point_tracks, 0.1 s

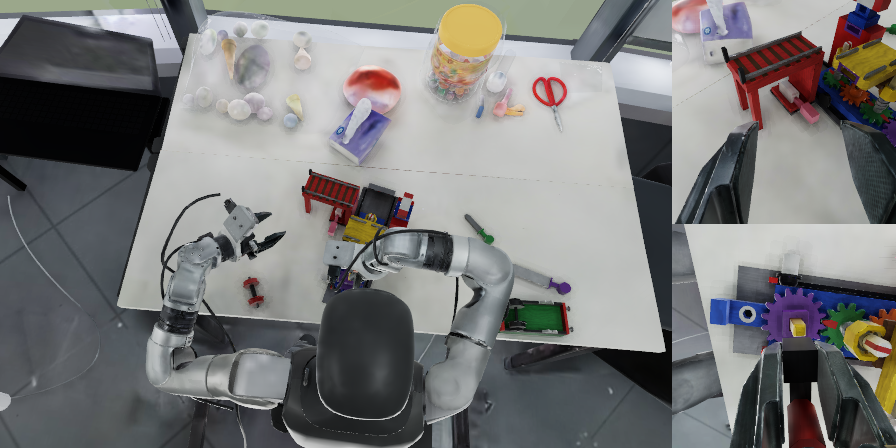R 38 99 920, -29 30 91, 18 -92 36, 17. L -124 2 903, 73 -37 58, 61 73 -30, 45. Camera 993, 2 -39 -92
0: (376.6, 259.7, 0.810)
1: (353.1, 281.6, 0.913)
2: (356.1, 264.3, 0.926)
10: (221.3, 249.0, 0.833)
11: (283.3, 237.0, 0.893)
12: (264.7, 213.0, 0.912)

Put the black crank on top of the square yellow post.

0: (372.9, 258.0, 0.819)
1: (350.5, 276.7, 0.924)
2: (352.0, 267.3, 0.932)
10: (221.3, 249.0, 0.834)
11: (283.4, 237.1, 0.893)
12: (264.6, 212.7, 0.913)
